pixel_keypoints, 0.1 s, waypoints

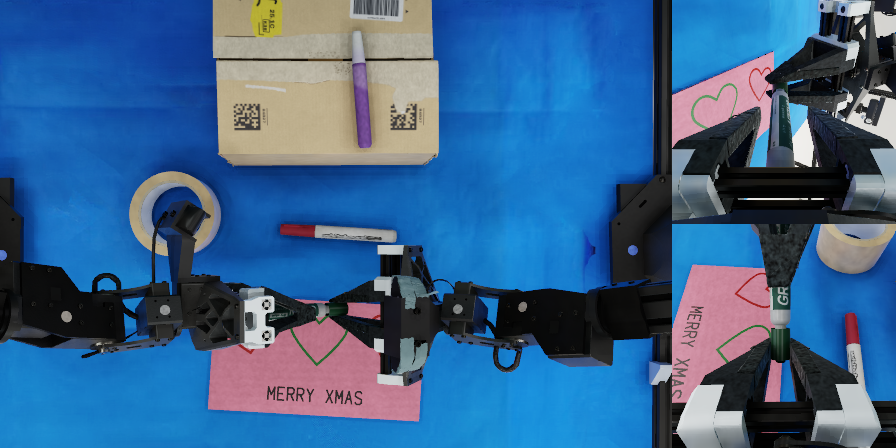R 4 99 768, -87 1 50, 0 -100 3, 13. L -44 96 735, 87 0 49, 49 -2 -87, 39. Camera 851, 2 -3 -100

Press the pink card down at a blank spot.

R598637498502641499502615499 L356641500474634498448625503
